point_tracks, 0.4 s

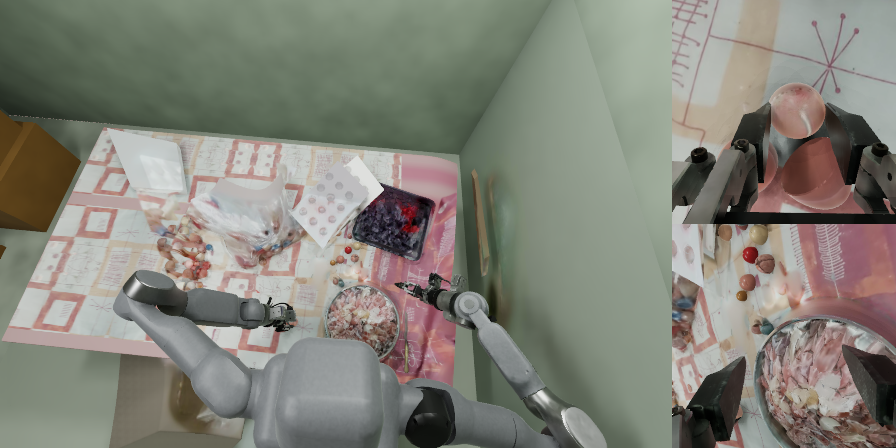R 247 239 1223, -52 -3 85, 74 48 47, 68. L -178 403 1357, 38 34 86, 12 91 -41, 35. Camera 1435, 2 -41 -91
0: (426.7, 295.1, 1.121)
1: (394.6, 283.5, 1.202)
2: (409.8, 292.7, 1.244)
10: (277.4, 318.9, 1.253)
11: (293.4, 328.4, 1.345)
12: (292.5, 314.7, 1.368)

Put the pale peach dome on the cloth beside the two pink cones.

0: (426.7, 295.2, 1.121)
1: (394.6, 283.5, 1.202)
2: (409.8, 292.7, 1.244)
10: (277.9, 319.2, 1.261)
11: (293.5, 324.1, 1.361)
12: (293.2, 319.2, 1.369)
